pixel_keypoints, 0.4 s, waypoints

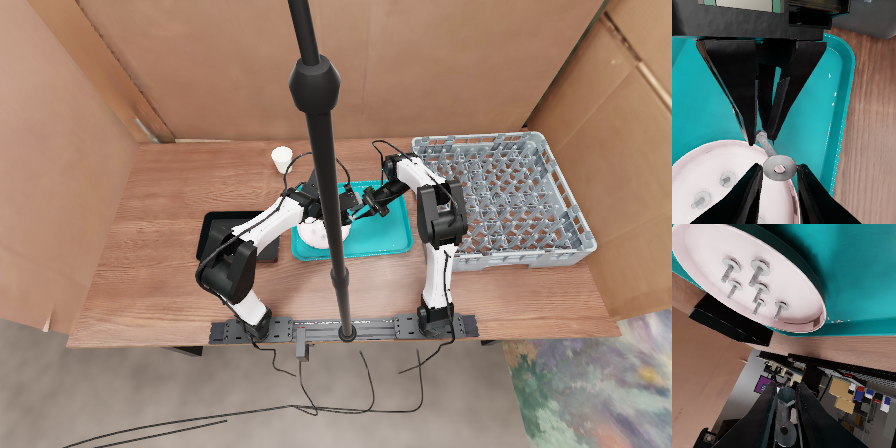R 65 -27 1014, -74 54 40, 59 81 -1, 10. L 34 -15 975, 61 20 77, 33 82 -47, 20. Camera 989, -2 -49 -87

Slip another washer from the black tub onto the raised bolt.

R550455497516483490520490494 L486478498512496501509485496
